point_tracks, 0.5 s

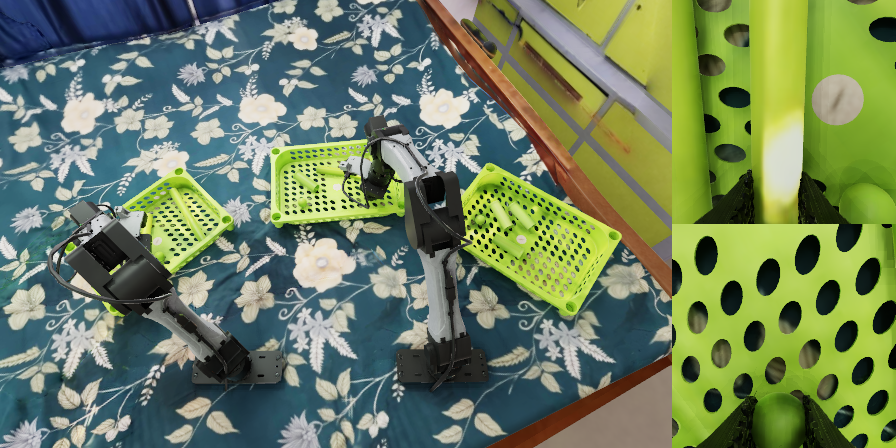R 98 -82 1105, -12 43 89, 41 -80 44, 23. L -506 78 1048, -7 23 97, 99 -5 9, 21. Camera 966, -2 -48 -88
0: (381.2, 170.4, 0.997)
1: (368.5, 200.5, 1.095)
2: (374.4, 188.4, 1.114)
10: (121.9, 245.5, 0.931)
11: (150.5, 253.3, 1.049)
12: (134.1, 254.3, 1.046)

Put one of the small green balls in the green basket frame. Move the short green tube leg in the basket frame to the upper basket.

0: (381.9, 170.9, 1.004)
1: (370.9, 197.2, 1.107)
2: (373.7, 191.7, 1.116)
10: (121.1, 245.2, 0.931)
11: (143.4, 253.5, 1.048)
12: (135.3, 254.1, 1.045)
